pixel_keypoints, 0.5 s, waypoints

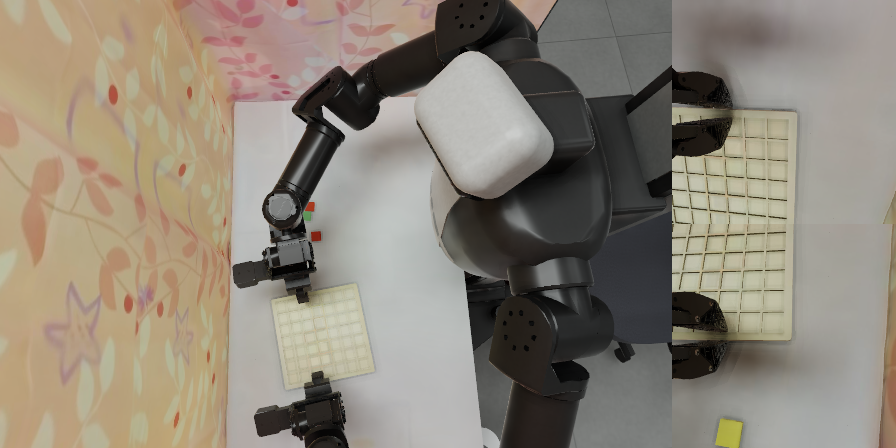R -82 175 1152, 4 45 89, -20 -87 45, 9. L -38 378 1097, -5 6 100, -21 -98 5, 9. Camera 1175, 0 -25 -97

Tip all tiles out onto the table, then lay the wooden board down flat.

R463577501469609502467597499 L486759500484728500486741501
